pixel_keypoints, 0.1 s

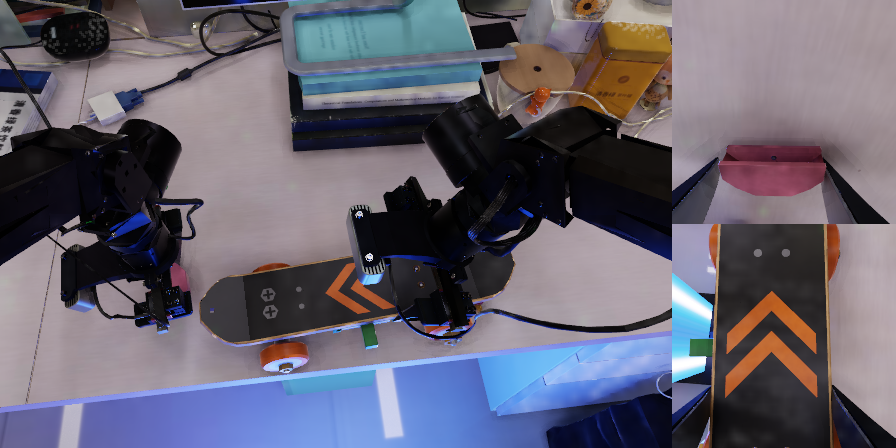R 64 63 576, -49 51 71, -19 -86 48, 80. L -195 75 636, 4 51 86, -25 -83 50, 69. Camera 605, 0 -49 -87

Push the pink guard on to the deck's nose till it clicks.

R629503500563621518550549484 L306519499336539502344644497
